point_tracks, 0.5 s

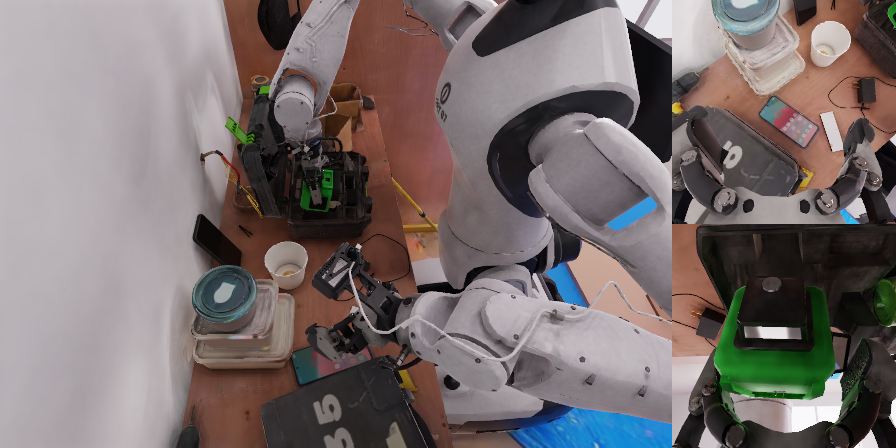R -43 -92 957, 15 64 75, -1 -76 65, 114. L 1 134 598, -65 6 76, 57 -62 54, 120. Camera 790, 0 -66 -76
0: (309.3, 149.2, 0.867)
1: (318.3, 206.5, 0.913)
2: (319.2, 169.4, 1.000)
10: (395.8, 319.8, 0.507)
11: (360.9, 278.5, 0.636)
12: (309.7, 344.9, 0.561)

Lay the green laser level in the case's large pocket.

0: (312.0, 155.1, 0.885)
1: (319.9, 209.1, 0.932)
2: (320.2, 178.3, 1.011)
10: (395.8, 320.0, 0.507)
11: (361.0, 278.6, 0.636)
12: (309.7, 345.0, 0.561)
